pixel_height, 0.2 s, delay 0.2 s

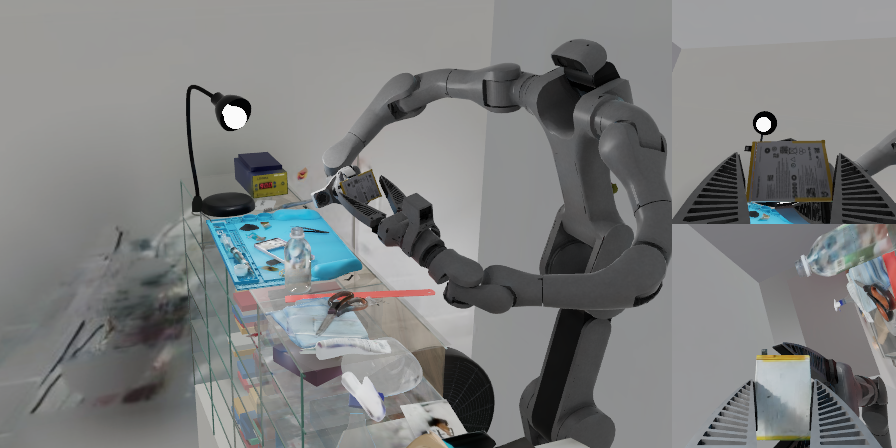R 47 585 1782, 8 -27 -96, 36 91 -22, 61. L 59 576 1760, -58 -33 74, 81 -16 56, 103. Camera 768, 0 35 94, 100 0 0

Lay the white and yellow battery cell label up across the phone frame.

R357191182500500500489 L363189192500500500473
